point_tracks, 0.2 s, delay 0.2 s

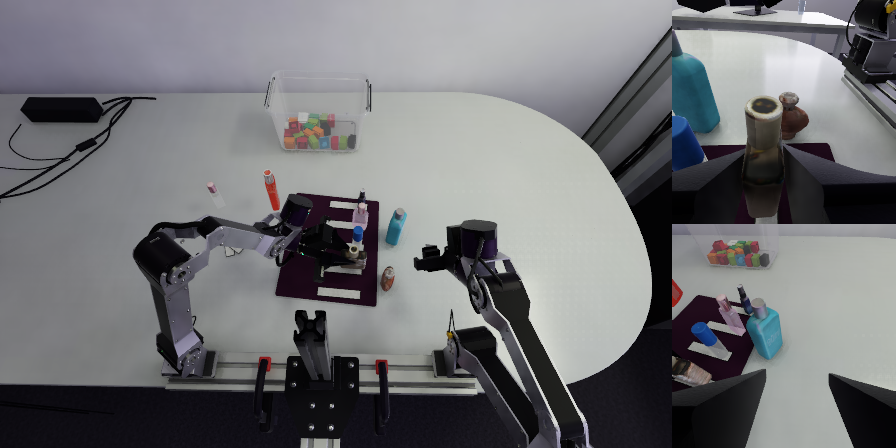R 230 50 796, -10 -24 96, 99 -14 7, 50. L 37 81 885, 87 30 39, -8 87 -49, 24. Camera 884, -1 -50 -86
0: (464.6, 266.0, 0.681)
1: (424.9, 248.9, 0.794)
2: (455.6, 244.2, 0.799)
10: (306.7, 243.5, 0.838)
11: (350.4, 265.5, 0.874)
12: (351.5, 249.0, 0.895)

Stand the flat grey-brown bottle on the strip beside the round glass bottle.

0: (464.5, 265.9, 0.681)
1: (424.8, 248.9, 0.794)
2: (455.7, 244.3, 0.799)
10: (309.5, 249.4, 0.860)
11: (352.0, 266.5, 0.902)
12: (352.5, 259.2, 0.912)
